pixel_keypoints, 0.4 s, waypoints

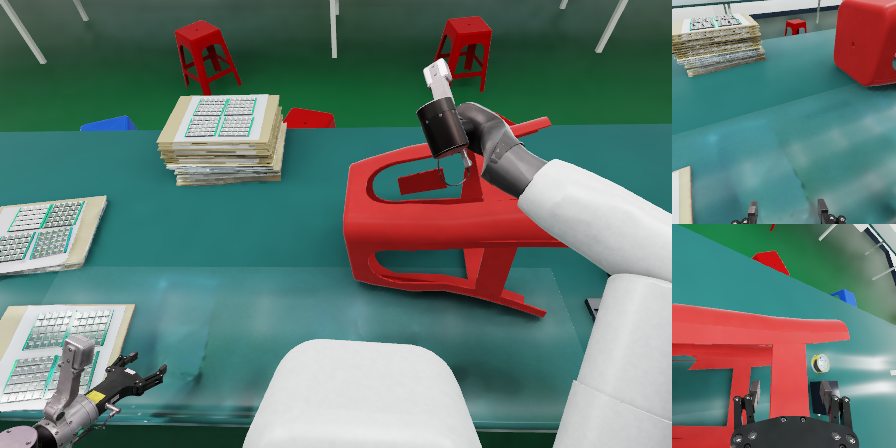R 298 -177 807, 52 -12 85, 79 -32 -52, 69. L -402 298 803, 32 -24 92, 93 28 -25, 71. Camera 941, -3 -63 -78

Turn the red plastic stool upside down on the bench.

R641381501632404502677375496
